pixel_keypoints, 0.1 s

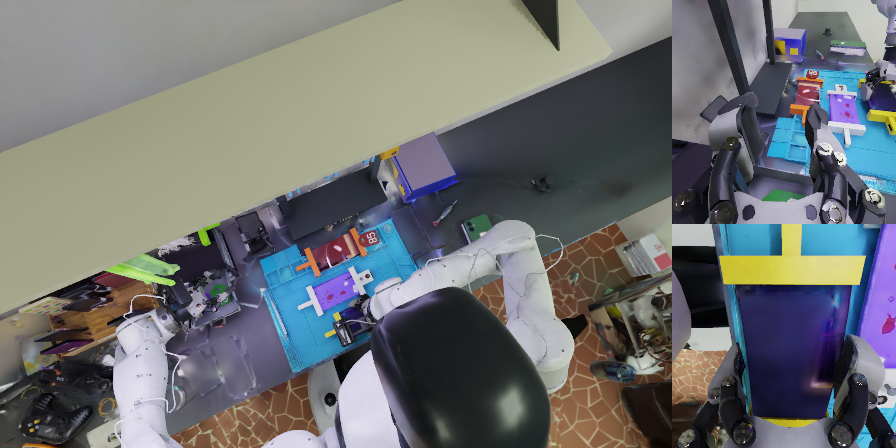R 78 276 1165, -28 38 88, -42 -87 24, 89. L -276 141 1005, 81 -56 18, 59 78 -20, 40. Camera 1228, 0 -27 -96

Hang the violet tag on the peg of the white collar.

R541628500533661502520619498 L340625477391607502380574504
